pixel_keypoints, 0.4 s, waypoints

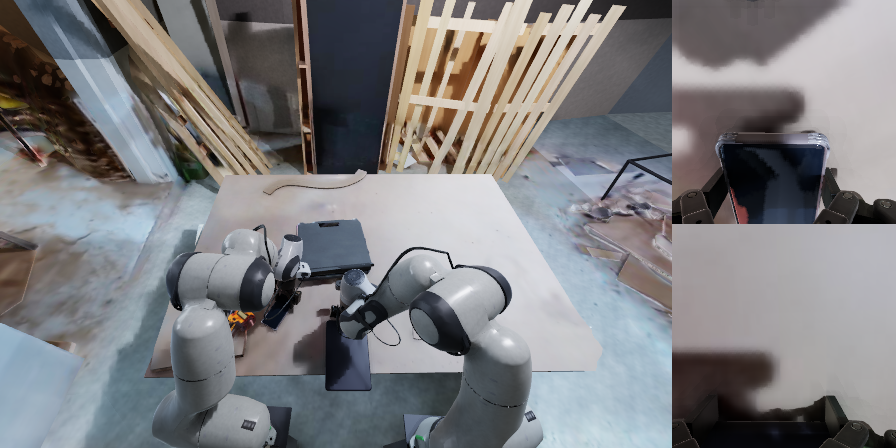R 51 407 1130, -1 66 75, 100 1 1, 88. L -228 350 1161, -18 85 49, 89 35 -30, 76. Camera 1109, 2 -67 -74

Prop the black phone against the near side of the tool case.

R515631482501649482526650481 L451588500454622505444614495
